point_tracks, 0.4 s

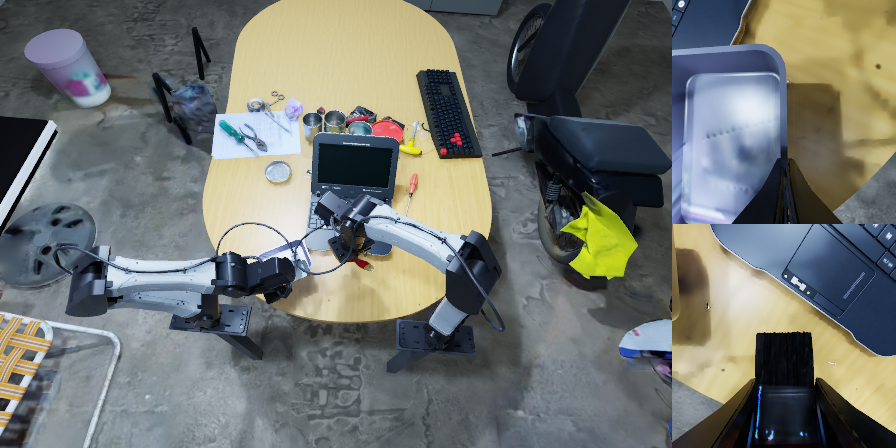R 32 79 940, -7 40 91, 86 -43 26, 39. L -133 149 948, 34 10 94, 42 88 -24, 4. Camera 987, 2 -47 -88
0: (352.9, 237.0, 0.830)
1: (338.5, 258.4, 0.932)
2: (357.1, 248.4, 0.947)
10: (263.3, 281.3, 0.836)
11: (288.5, 282.7, 0.945)
12: (285.2, 274.8, 0.951)

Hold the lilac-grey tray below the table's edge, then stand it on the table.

0: (353.0, 237.0, 0.830)
1: (344.7, 255.0, 0.937)
2: (351.0, 251.6, 0.942)
10: (260.3, 298.3, 0.814)
11: (287.6, 298.5, 0.922)
12: (285.7, 291.2, 0.926)
